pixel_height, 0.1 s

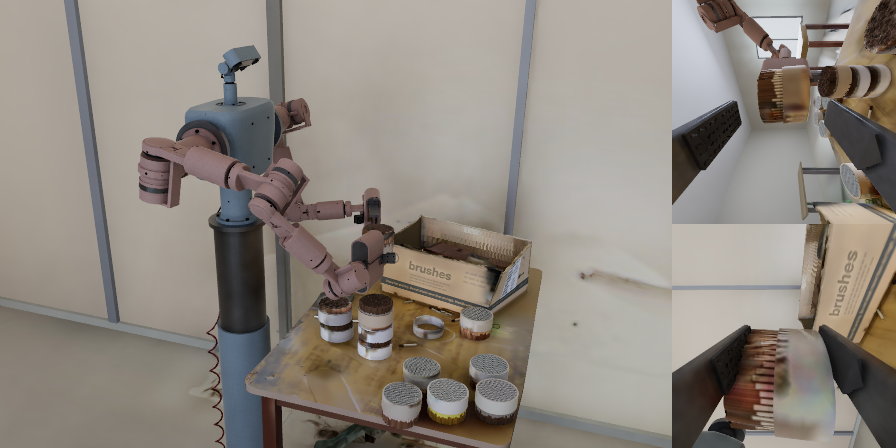R 151 674 1676, 49 0 87, 0 100 0, 62. L 115 671 1797, -2 -1 -100, 0 100 -1, 82. Camera 953, 0 34 94, 100 0 0

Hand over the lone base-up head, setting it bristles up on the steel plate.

R389245279500500500461 L376232280500500500501
